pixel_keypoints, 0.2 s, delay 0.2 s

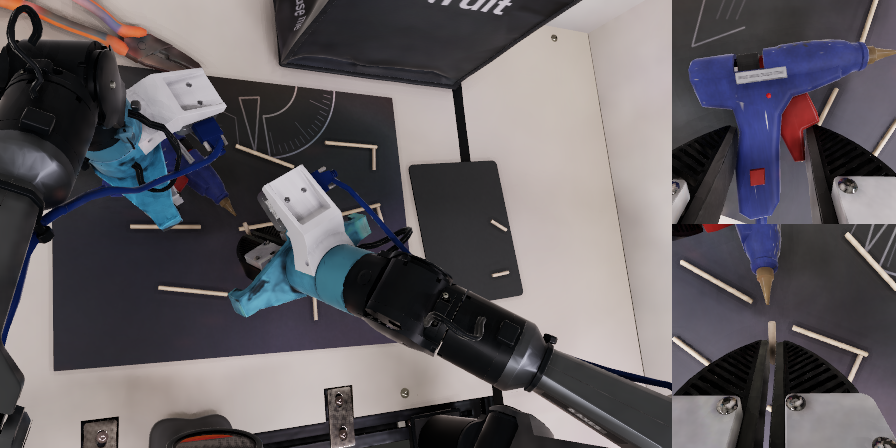R -88 21 686, -61 -17 77, 73 -49 47, 3. L -202 -51 661, -5 19 98, 54 83 -13, 45. Camera 720, 43 -19 -88

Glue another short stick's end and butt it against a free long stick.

R475552503407525505420513502 L279375500318440505308418496
